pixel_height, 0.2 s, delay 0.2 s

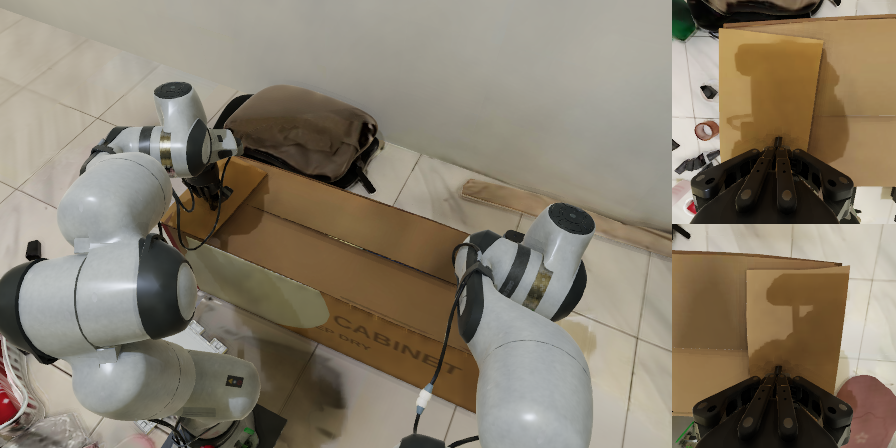R 349 927 418, 0 100 1, 92 1 -40, 0. L -297 924 702, 1 100 0, 91 -1 -42, 1. Camera 1282, 0 82 57, 100 0 0

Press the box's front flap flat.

R500317352499501499500 L212208355502499502499
